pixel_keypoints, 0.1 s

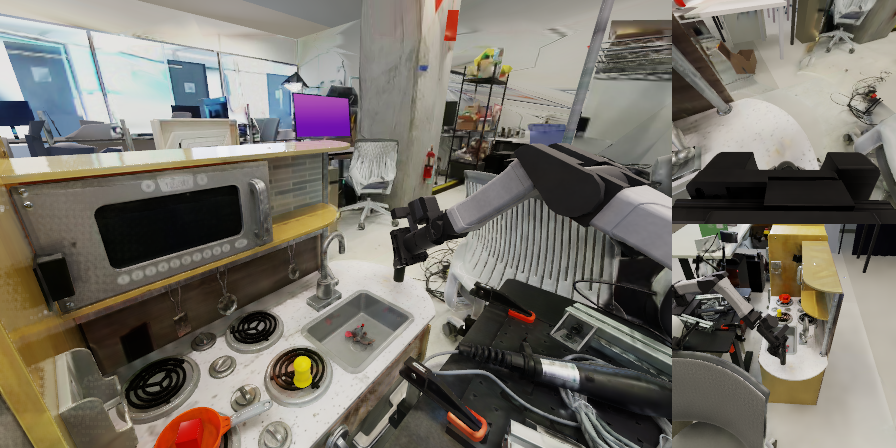R 192 123 805, -28 31 91, 94 -11 33, 29. Camera 481, 2 -93 -36

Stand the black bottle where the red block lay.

R584546439554559450566556446
